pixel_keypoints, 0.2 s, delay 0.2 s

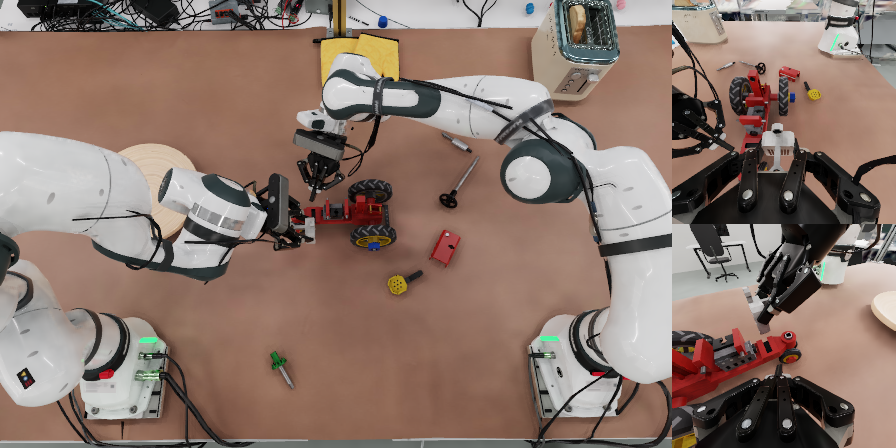R -59 -71 1076, -29 88 38, -92 -37 14, 0. L -67 13 993, 70 24 67, 3 93 -37, 48. Camera 1045, -1 -36 -93

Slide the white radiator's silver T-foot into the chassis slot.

R490394500482461500475457500 L434485505474511512474494496
